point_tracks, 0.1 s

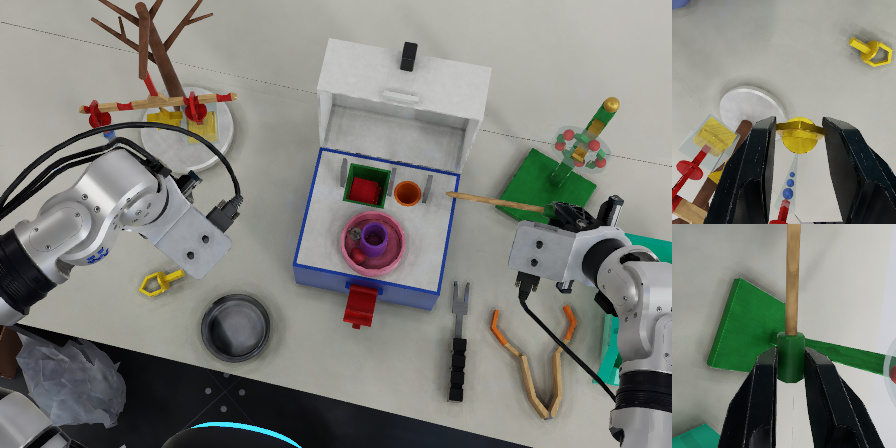R 246 -10 867, -20 -45 87, 14 -89 -43, 13. L -169 -15 818, 8 9 99, -68 73 -1, 26. Camera 946, 0 -31 -95
0: (613.4, 268.5, 0.762)
1: (554.0, 228.2, 0.874)
2: (561.8, 201.3, 0.860)
10: (136.5, 195.8, 0.699)
11: (159.1, 226.2, 0.818)
12: (189.3, 193.7, 0.818)

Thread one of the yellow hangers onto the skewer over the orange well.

0: (615.0, 267.8, 0.760)
1: (557.2, 221.1, 0.869)
2: (562.1, 204.9, 0.860)
10: (149.2, 176.9, 0.679)
11: (192.5, 202.2, 0.797)
12: (203.9, 186.2, 0.796)
